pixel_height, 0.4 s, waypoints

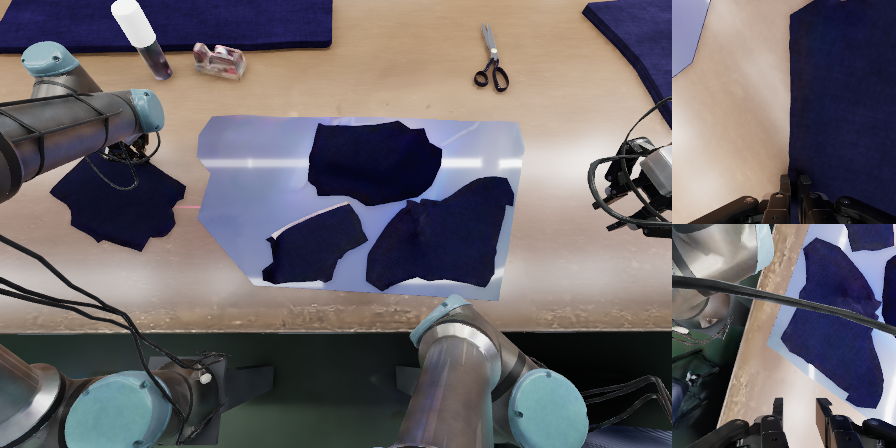R 391 421 188, 0 100 0, -29 0 96, 30. L -512 743 490, 0 100 -1, -55 -1 -83, 9. Camera 756, 0 93 38, 100 0 0

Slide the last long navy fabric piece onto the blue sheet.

R613213335500500500499 L132137109501520500491
